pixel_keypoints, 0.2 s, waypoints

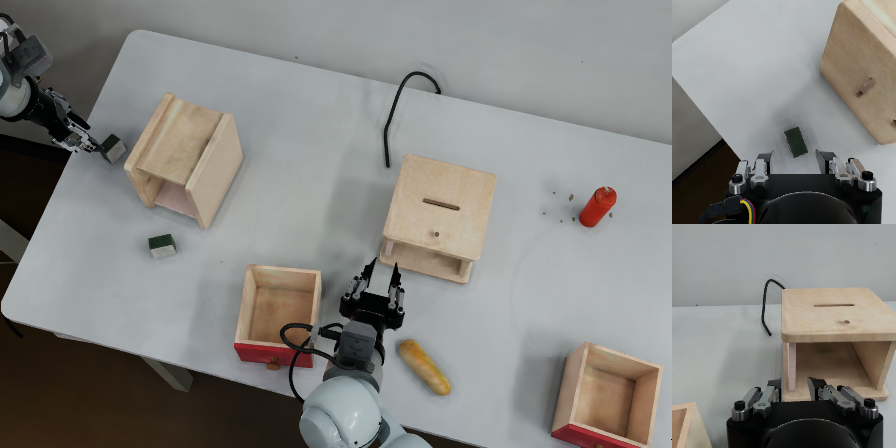R 75 63 1097, 24 -59 77, 96 25 -11, 31. L -403 -143 1182, 27 21 94, 57 76 -33, 50. Camera 1094, 0 -41 -91

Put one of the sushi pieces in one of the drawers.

R533643500 L217344510275396511254356509
